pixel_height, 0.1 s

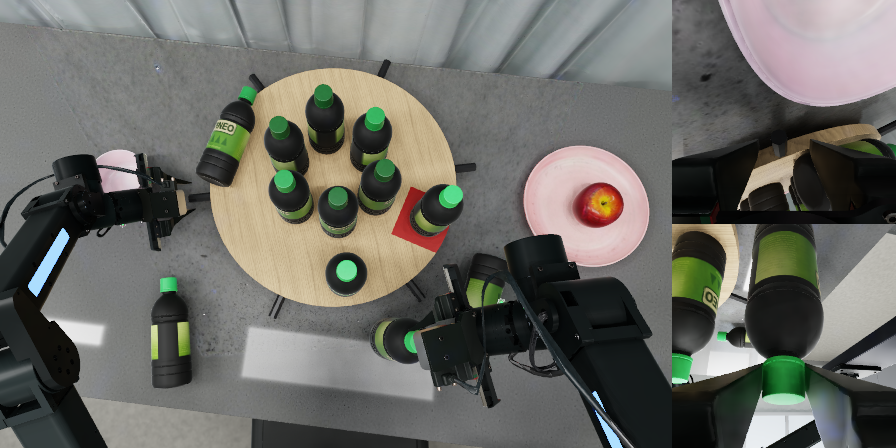R 107 605 -47, -68 71 -18, 24 -2 -97, 29. L -288 808 201, 63 71 32, -9 -34 93, 48. Camera 853, -1 98 18, 100 1 0

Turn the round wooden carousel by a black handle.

R420341247500500500489 L202199026499500492499
